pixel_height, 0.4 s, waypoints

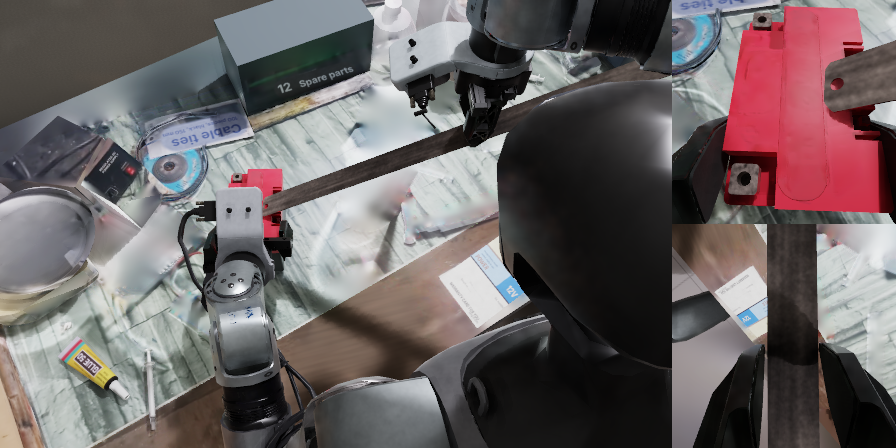R 139 452 347, 2 100 -5, 3 5 100, 29. L -104 630 323, -1 58 82, 100 0 2, 69. Camera 701, 0 89 46, 100 0 0

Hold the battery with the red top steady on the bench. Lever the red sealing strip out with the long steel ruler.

R470126247506496501471 L254228069498500500459
